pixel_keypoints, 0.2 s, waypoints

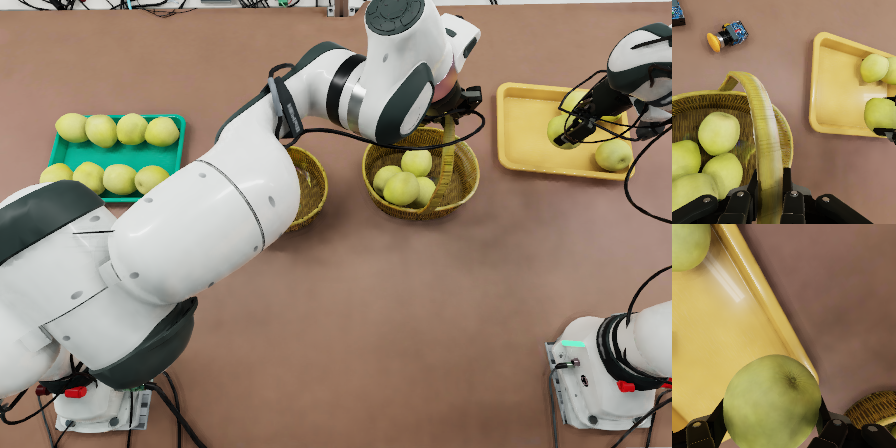R 509 -208 919, -23 31 92, -55 74 -38, 72. L 216 -199 782, 42 13 90, 90 -12 -41, 21. Camera 938, -1 -35 -94

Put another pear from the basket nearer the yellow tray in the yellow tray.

R785318525744356513737378528 L600306501618343507607346496
